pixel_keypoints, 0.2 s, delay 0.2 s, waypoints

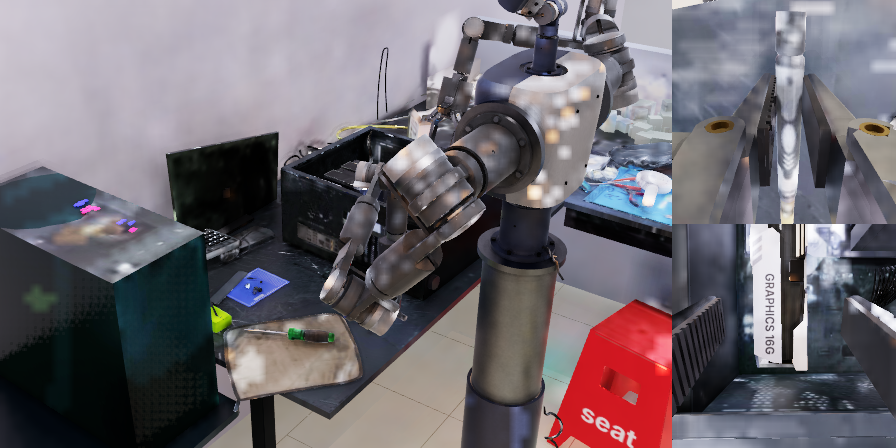R 287 -207 2380, -24 95 19, -77 -31 55, 61. L 135 199 2052, -1 89 46, -73 31 -61, 14. Camera 1222, 0 -88 -48

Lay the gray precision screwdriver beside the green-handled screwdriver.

R615326501618395500590383502 L536548488534617490538611487
